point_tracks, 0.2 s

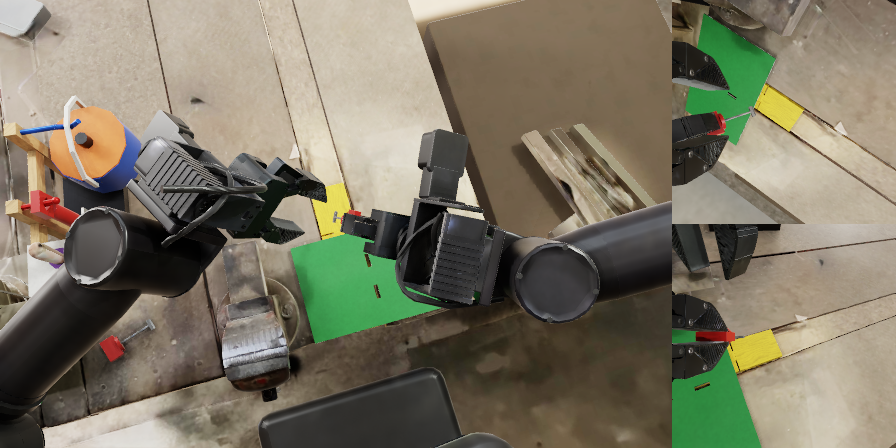R 26 0 794, -40 -11 91, 90 17 41, 10. L -41 -17 761, 45 11 88, 58 -79 -20, 49. Camera 890, 0 -25 -97
0: (396.1, 234.8, 0.684)
1: (345.1, 221.9, 0.788)
2: (363.6, 225.5, 0.800)
10: (255.0, 198.2, 0.655)
11: (320.8, 191.1, 0.754)
12: (291.8, 231.5, 0.768)

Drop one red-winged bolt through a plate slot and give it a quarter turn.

0: (399.0, 227.3, 0.676)
1: (355.3, 223.3, 0.786)
2: (368.3, 224.6, 0.793)
10: (242.2, 203.4, 0.648)
11: (309.2, 199.2, 0.749)
12: (275.2, 234.1, 0.764)
